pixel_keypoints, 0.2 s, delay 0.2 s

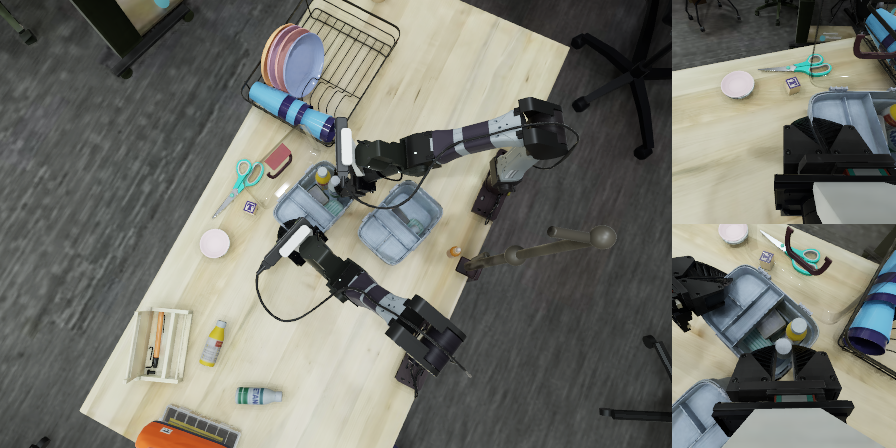R 2 -111 1172, -68 16 71, -4 -98 18, 24. L -132 8 1171, -63 -48 62, 68 -72 13, 4. Camera 1244, -1 -19 -98

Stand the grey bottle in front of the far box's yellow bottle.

R535419499501451498500420500 L476540500451501500447507500
